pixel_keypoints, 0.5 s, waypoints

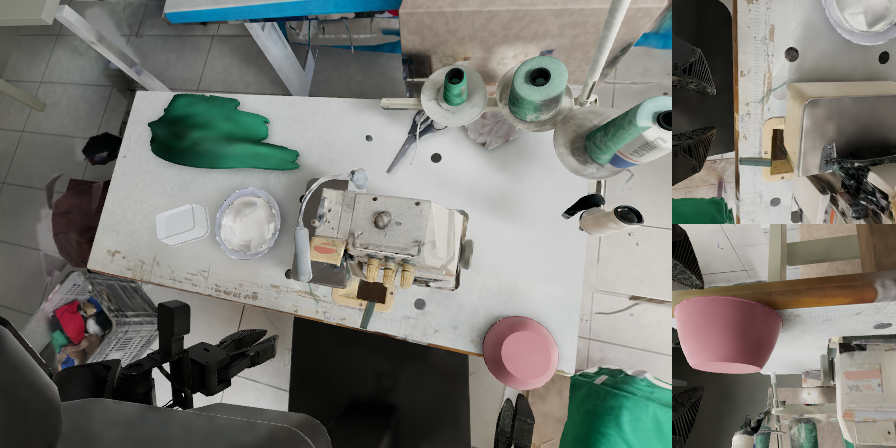R 332 303 703, 34 -85 41, -15 -48 -86, 87. L -129 218 746, 61 -13 78, 80 9 -60, 31. Camera 858, -26 -20 -94

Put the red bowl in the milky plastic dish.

R668847521672746517685737511 L381707500444675498424662502
